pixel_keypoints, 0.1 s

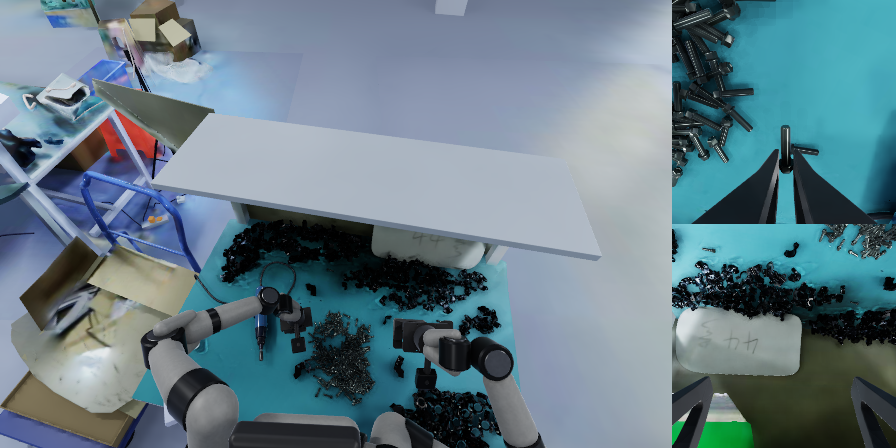R 202 259 821, 2 7 100, -100 -4 2, 89. L -128 362 1133, 1 65 76, -99 14 -10, 9. Camera 1155, 1 -65 -76

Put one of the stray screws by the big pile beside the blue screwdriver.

R593676500601657500560654500 L452643478454667480459665480
